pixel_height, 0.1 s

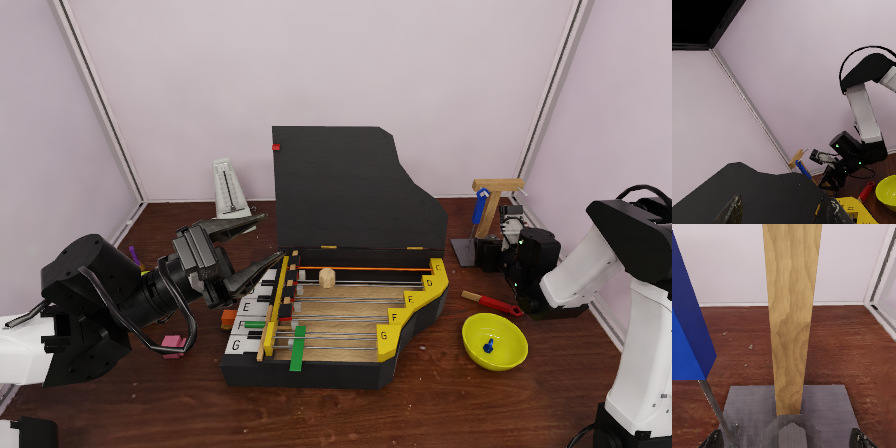R 363 558 635, -2 26 97, 100 1 2, 70. L -87 285 335, 89 -32 33, 46 57 -68, 49. Camera 630, 0 62 78, 100 1 0

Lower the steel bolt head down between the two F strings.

R491240075501500500501 L269239342499500501499
